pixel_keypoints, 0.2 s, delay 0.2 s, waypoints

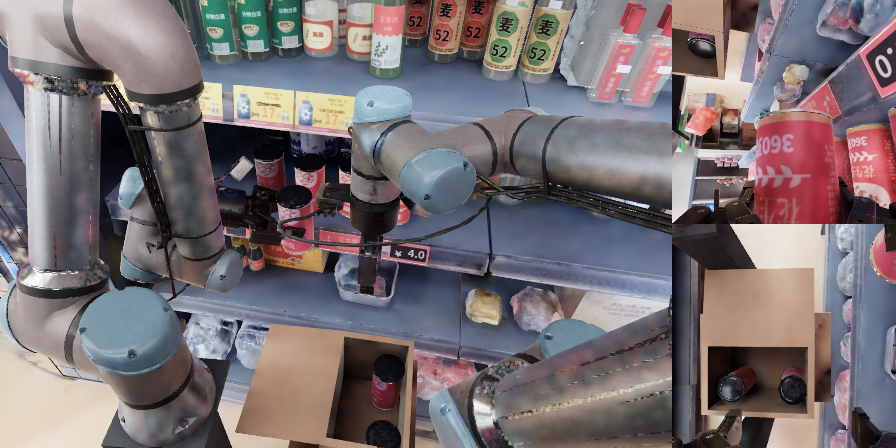R 59 85 769, 0 79 62, 17 -61 77, 87. L -70 -5 872, 94 18 30, -10 -67 73, 66. Camera 373, 0 -74 -67

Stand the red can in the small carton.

R534455492526573491533516488 L418489483478497466480521499
